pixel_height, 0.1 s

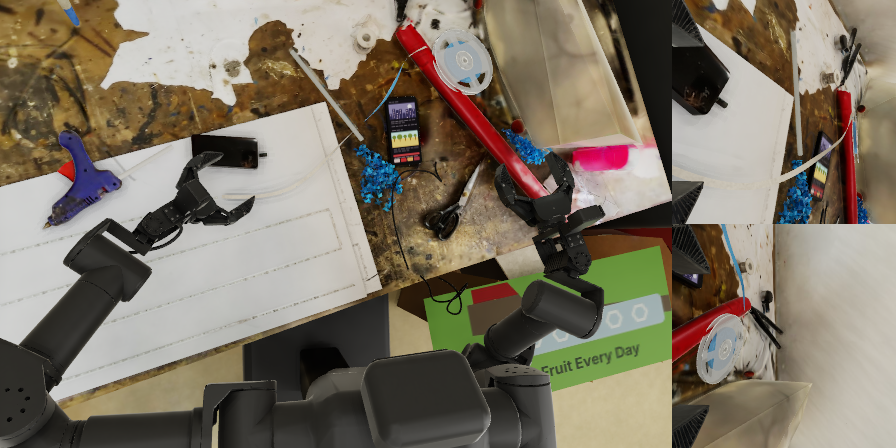R 538 850 181, -23 26 94, 97 -2 25, 108. L -49 984 140, 69 49 53, 60 3 -80, 108. Camera 1066, 16 99 3, 99 -16 0

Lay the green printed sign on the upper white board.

L263169114507474457499
